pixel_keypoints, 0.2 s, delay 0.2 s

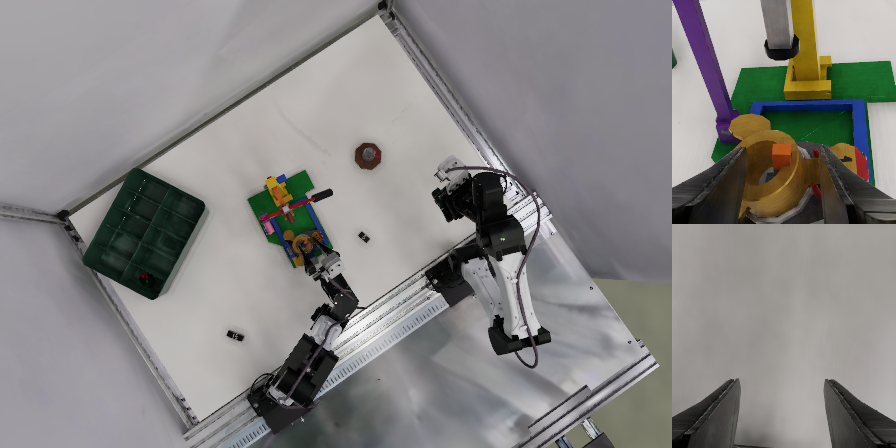R 271 -73 1215, -42 -46 78, 77 -64 4, 49. L -73 57 1306, -54 -84 6, 83 -53 17, 39. Camera 1425, 0 -8 -100

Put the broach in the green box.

R640488500597470500620442500 L497588499483522499462542498
